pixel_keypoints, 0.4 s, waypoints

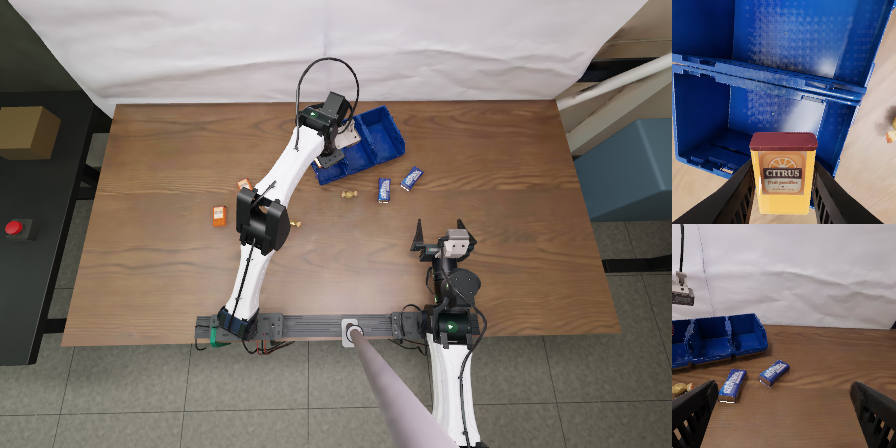R 258 0 751, 3 -93 37, 100 0 -7, 94. L -27 -206 900, 3 3 100, 52 85 -4, 38. Camera 913, -1 -29 -96

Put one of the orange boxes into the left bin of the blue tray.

R608571500 L493388571493409562490400560
